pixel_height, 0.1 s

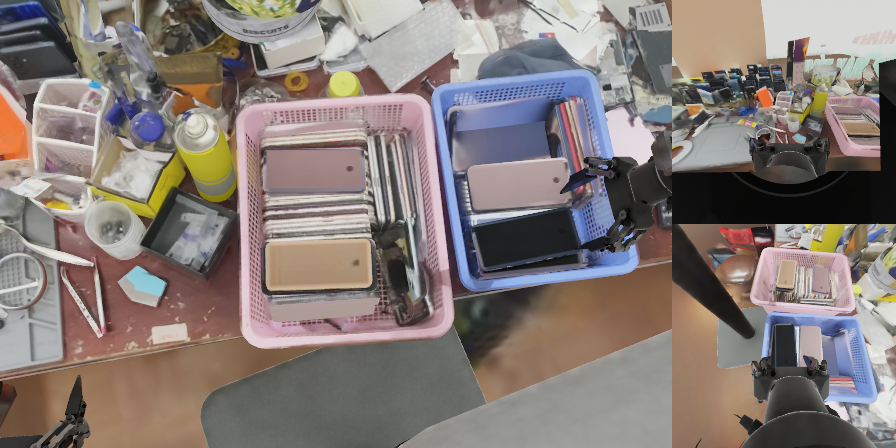R 314 944 267, -40 92 -6, -17 -1 98, 79. L -337 859 49, -6 57 82, 100 0 7, 89. Camera 1090, 0 96 27, 100 0 0

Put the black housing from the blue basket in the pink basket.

R552227139499498500501
